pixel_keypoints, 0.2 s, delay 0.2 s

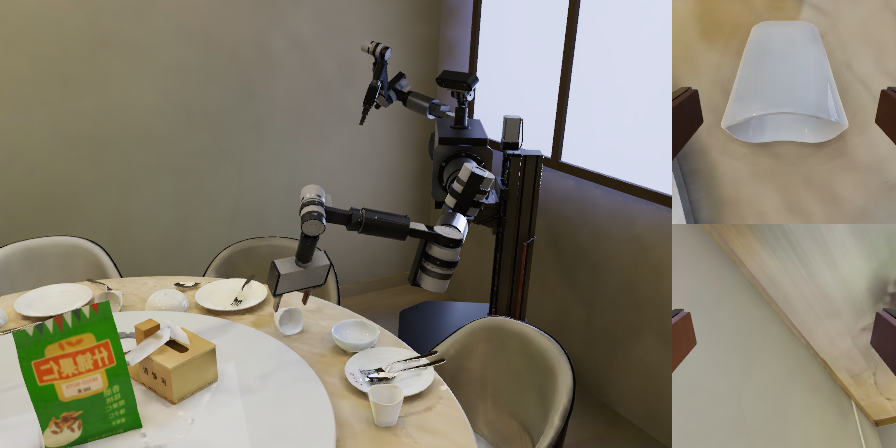R 114 -442 2766, -31 88 36, -13 34 -93, 74. L -116 203 1656, -22 69 69, 88 -16 45, 73. Base. Head 46 34. Camera 843, 0 -94 -34

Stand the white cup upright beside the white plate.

R536306500 L461580505470618506435630504 B500500500
